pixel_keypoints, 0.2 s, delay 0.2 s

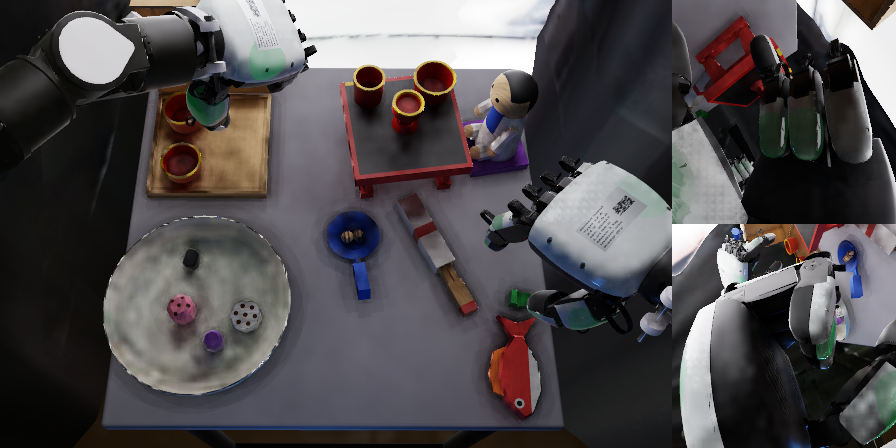R 170 42 611, -70 47 55, 55 83 -1, 50, tips 36 107 75, 38 33 83, 11 74 12, 24 73 -4, 37 72 -19. L -94 -133 710, 22 62 75, 79 -56 23, 53, tips 49 -113 62, 49 -35 66, 29 -76 1, 46 -71 -7, 57 -73 -27. Camera 702, 0 -41 -91

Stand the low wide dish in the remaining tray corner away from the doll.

R806475500660517500706619500t500499500i500500500 L316221528393325528334387522t500500500i500500500
